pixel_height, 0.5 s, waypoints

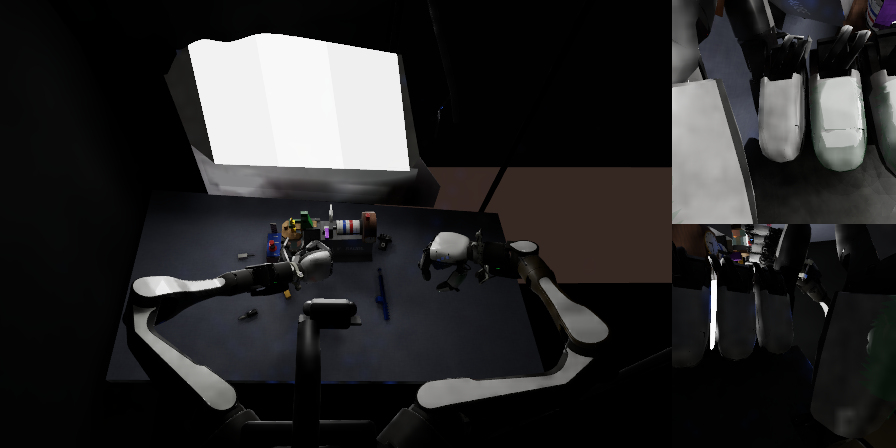R 270 964 482, -49 70 -51, 72 0 -69, 23, tips 29 98 70, 32 50 73, 19 75 5, 35 73 -7, 50 72 -24. L -60 1068 628, 1 89 45, 99 -6 10, 10, tips 39 -95 64, 37 -58 67, 19 -76 8, 34 -73 -5, 46 -74 -24. Camera 1137, 1 82 57, 100 -2 0

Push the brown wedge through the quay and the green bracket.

R433282173500500500506t500500500i500501500 L309251071503501500490t500500500m500500500
